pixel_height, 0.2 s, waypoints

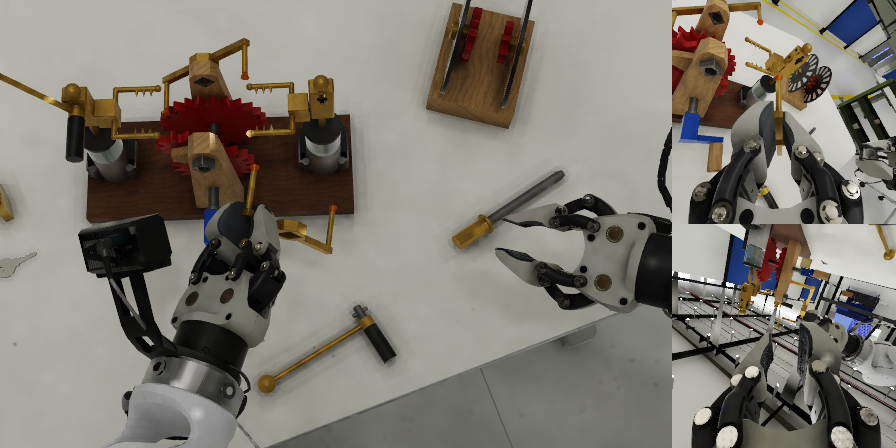R 148 764 241, -85 39 35, -23 32 -92, 22. L -64 750 253, 28 20 94, 77 -63 -9, 7. Camera 925, 0 95 31, 100 0 0

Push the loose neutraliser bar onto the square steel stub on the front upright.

R517230163508497494501 L222216177500493496493
